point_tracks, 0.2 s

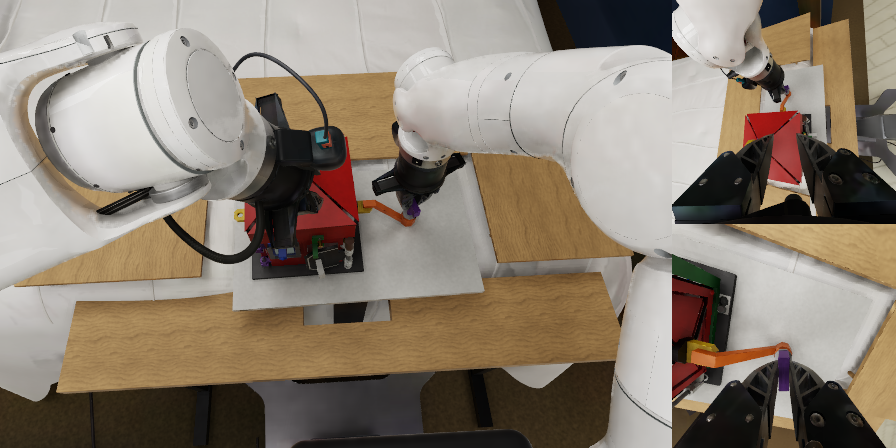R 133 -33 726, 0 45 89, 94 -30 15, 11. L -28 -42 486, 35 8 93, 12 98 -13, 27. Camera 735, 0 -44 -90
0: (426.3, 164.6, 0.619)
1: (405.0, 207.6, 0.724)
2: (421.3, 202.3, 0.728)
10: (257.0, 166.1, 0.374)
11: (313.6, 208.0, 0.483)
12: (309.0, 167.8, 0.489)

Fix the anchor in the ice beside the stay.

0: (426.4, 164.9, 0.620)
1: (394.5, 211.1, 0.722)
2: (431.5, 199.3, 0.732)
10: (257.1, 166.0, 0.374)
11: (313.7, 207.9, 0.483)
12: (309.1, 167.7, 0.489)
